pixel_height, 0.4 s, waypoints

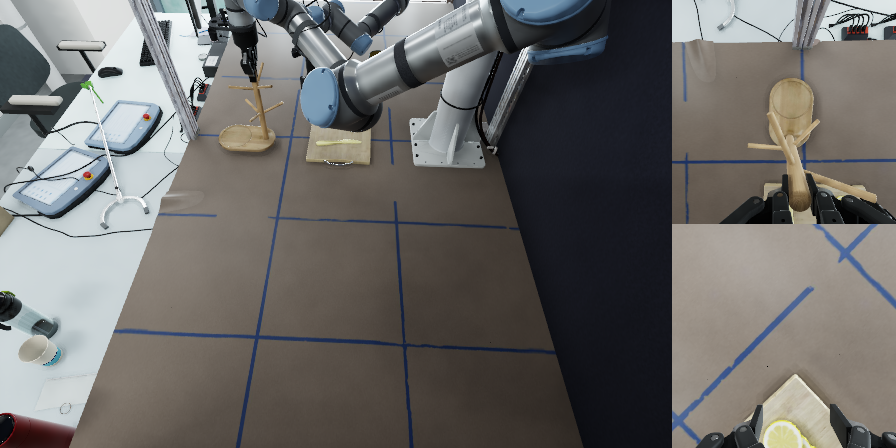R -79 920 1306, 0 100 0, 74 0 68, 75. L -270 701 1088, 0 100 -1, 5 1 100, 24. Camera 999, 0 82 58, 100 0 0

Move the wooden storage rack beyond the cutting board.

R317094079500500500501 L254075300501500500476
